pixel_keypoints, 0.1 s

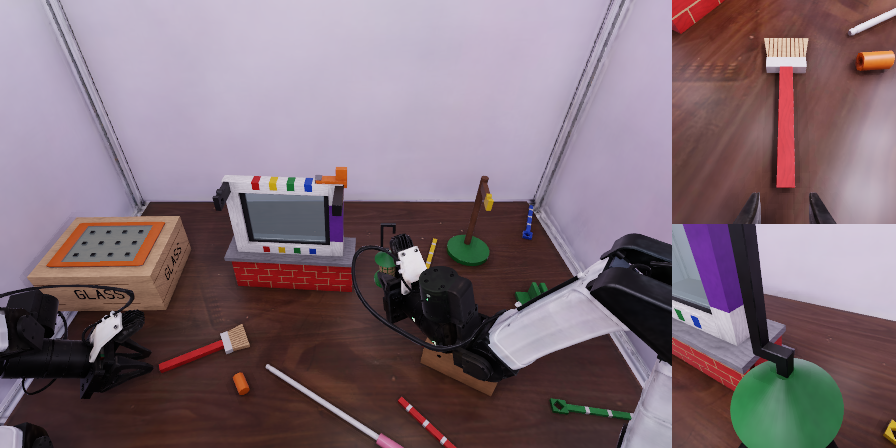R 101 96 729, -39 -38 84, 91 -30 28, 29. L -344 245 685, 70 27 66, 44 57 -70, 30. Camera 663, -1 -77 -64

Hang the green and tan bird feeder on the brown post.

R611611512564560507573554497 L231701500
